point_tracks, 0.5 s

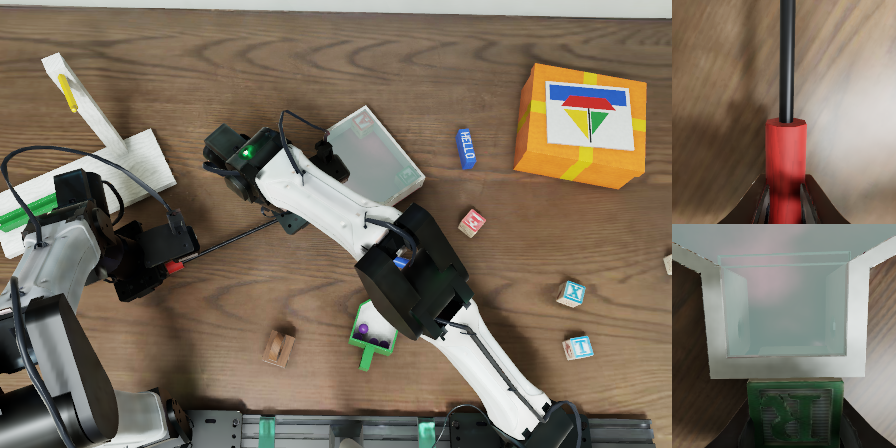R -52 -31 929, 22 13 97, 58 78 -24, 30. L -275 73 878, 20 23 95, 44 85 -30, 16. Camera 892, 2 -33 -95
0: (281.3, 192.0, 0.813)
1: (295.9, 193.7, 0.935)
2: (313.0, 216.9, 0.923)
10: (116.4, 256.8, 0.764)
11: (164.4, 280.7, 0.872)
12: (156.3, 260.5, 0.883)

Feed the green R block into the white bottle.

0: (285.6, 189.2, 0.815)
1: (305.5, 197.6, 0.933)
2: (312.3, 206.9, 0.929)
10: (122.6, 252.0, 0.765)
11: (167.1, 271.3, 0.877)
12: (162.6, 260.3, 0.883)
